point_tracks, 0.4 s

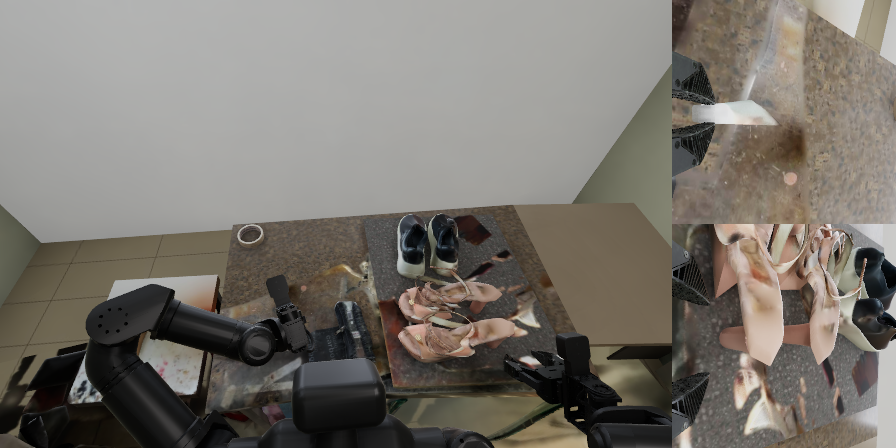R 462 330 856, -6 -5 100, 99 -10 5, 63. L -150 289 993, -22 22 95, 92 -28 27, 18. Camera 1009, -1 -66 -75
0: (552.2, 379.0, 0.736)
1: (503.2, 357.0, 0.853)
2: (535.0, 352.9, 0.858)
10: (288.3, 325.4, 0.879)
11: (291.1, 320.2, 0.999)
12: (278.5, 324.9, 0.988)

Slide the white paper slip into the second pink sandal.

0: (552.2, 379.1, 0.736)
1: (503.0, 357.0, 0.853)
2: (535.2, 352.9, 0.858)
10: (296.7, 332.3, 0.845)
11: (310.4, 328.5, 0.960)
12: (303.8, 326.6, 0.964)
